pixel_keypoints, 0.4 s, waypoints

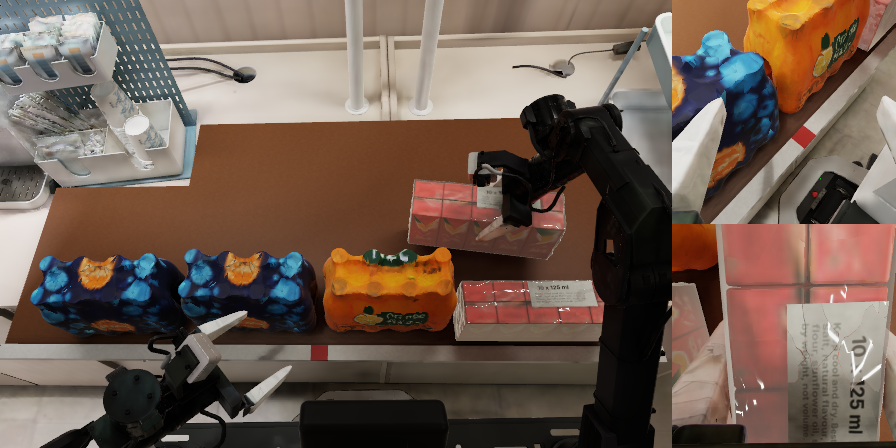R 253 -14 852, -39 41 83, 17 -85 50, 71. L -107 165 683, 73 -41 55, 66 65 -38, 98. Camera 908, -6 -47 -88

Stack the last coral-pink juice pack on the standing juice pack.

R789463355718532388718488364 L345758500450730499397631501
